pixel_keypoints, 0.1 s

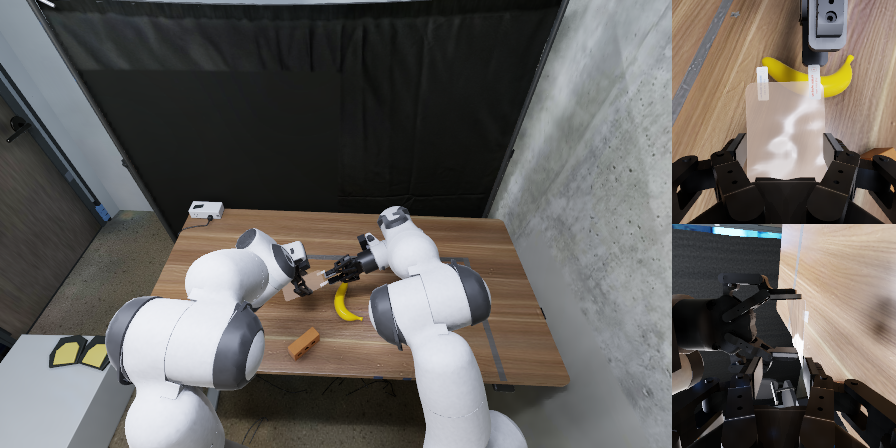R -15 176 1085, -92 40 2, 28 59 76, 38. L -101 200 1112, 42 49 76, 30 72 -63, 65. Camera 1103, 2 -67 -74

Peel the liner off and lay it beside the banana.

R527564507492577505498592510 L451566496473601498468574493
